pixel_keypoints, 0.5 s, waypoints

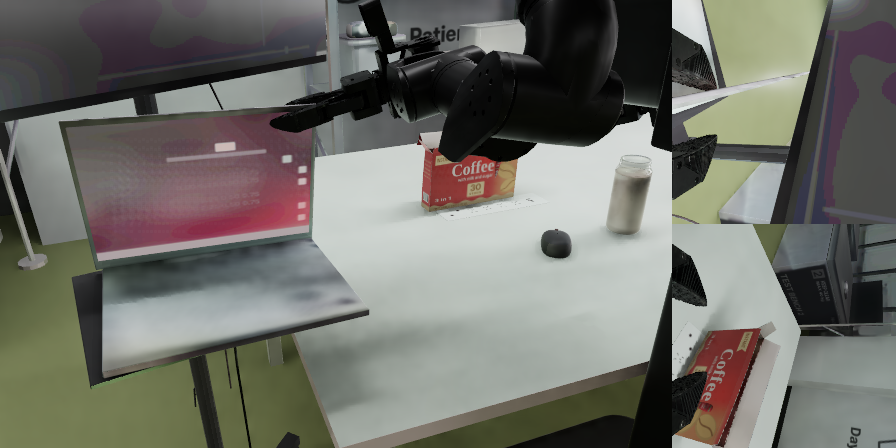R 441 -208 1091, -73 10 68, 60 -37 71, 62. L -95 -159 829, -95 30 4, -9 -41 91, 42. Camera 542, -5 -91 -42

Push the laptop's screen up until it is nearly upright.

R776327500707355502719342498 L504330600440369585440370597
